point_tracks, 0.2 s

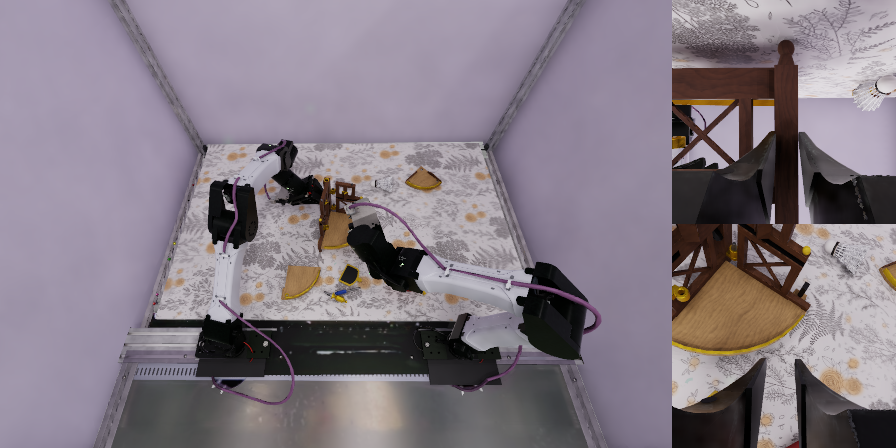R 83 19 806, -15 -56 82, 93 -37 -8, 24. L -36 -76 951, 64 51 58, 21 -84 50, 18. Camera 858, -2 -51 -86
0: (377.5, 259.1, 0.708)
1: (358.7, 233.7, 0.808)
2: (373.4, 228.0, 0.805)
10: (298.8, 178.9, 0.882)
11: (326.3, 196.2, 0.961)
12: (323.6, 205.4, 0.941)

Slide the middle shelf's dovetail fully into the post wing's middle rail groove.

0: (378.8, 266.6, 0.707)
1: (356.0, 249.0, 0.814)
2: (368.5, 239.2, 0.811)
10: (298.8, 178.9, 0.882)
11: (325.6, 198.4, 0.956)
12: (324.2, 203.2, 0.946)
